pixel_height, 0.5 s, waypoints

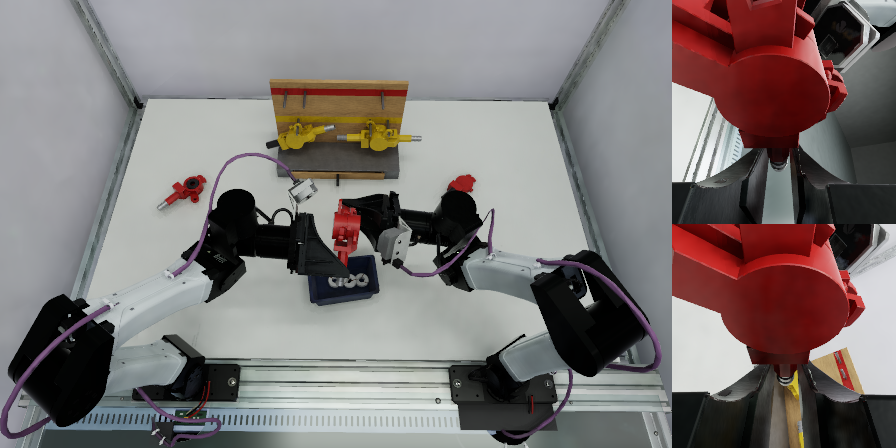R 18 712 438, -99 -8 10, 12 -84 52, 17. L 10 705 317, 100 6 -6, 3 -90 -43, 17. Camera 938, 0 87 50, 100 0 0

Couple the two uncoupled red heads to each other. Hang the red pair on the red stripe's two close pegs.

R346205233515501499483 L342268242484499501483
